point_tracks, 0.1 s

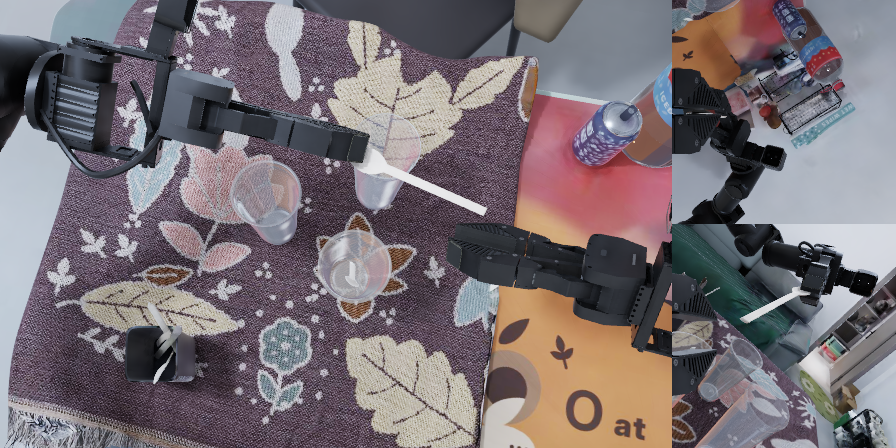R 133 22 674, -91 -22 35, 42 -42 81, 28. L 16 -75 606, 96 21 19, 13 30 -95, 4. Camera 923, 0 -25 -97
0: (581.3, 272.6, 0.632)
1: (456.5, 254.8, 0.655)
2: (468.2, 234.7, 0.693)
10: (227.0, 114.4, 0.582)
11: (354.4, 147.6, 0.594)
12: (350.6, 143.0, 0.617)

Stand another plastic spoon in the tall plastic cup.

0: (593.5, 276.2, 0.640)
1: (472.7, 250.3, 0.647)
2: (479.5, 231.9, 0.689)
10: (234.4, 108.3, 0.586)
11: (361.0, 140.6, 0.597)
12: (358.3, 137.0, 0.616)
